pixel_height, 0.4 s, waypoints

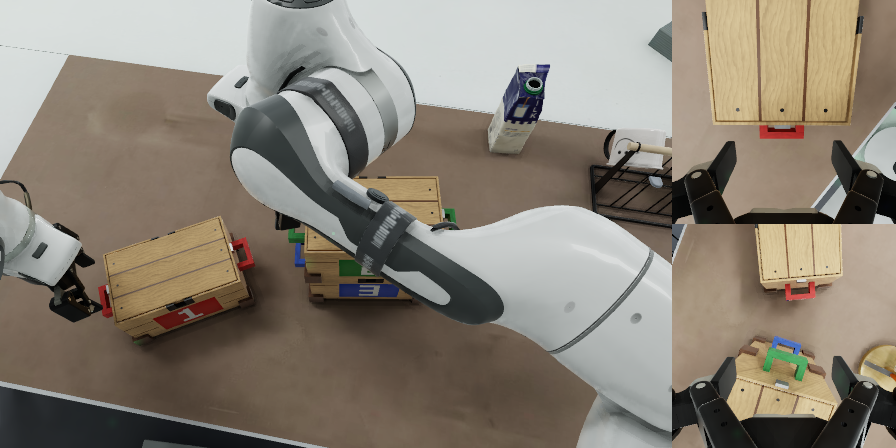R -94 598 340, -18 98 -6, -28 1 96, 84. L -409 732 256, 9 100 1, 37 -3 -93, 85. Camera 880, -1 89 45, 100 1 0

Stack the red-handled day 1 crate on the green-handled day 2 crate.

R241243120499491504501 L097292123504502499499
